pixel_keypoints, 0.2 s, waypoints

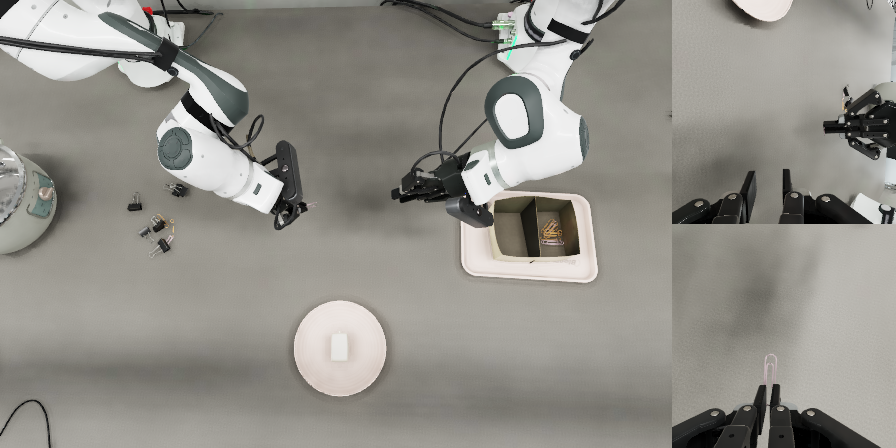R -79 -37 988, 49 23 84, 17 92 -35, 8. L 135 -60 927, -72 22 65, -69 -25 -68, 26. Camera 1035, -4 -34 -94

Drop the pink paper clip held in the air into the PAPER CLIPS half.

R447449494482468488483480491 L597438512540456504550465502
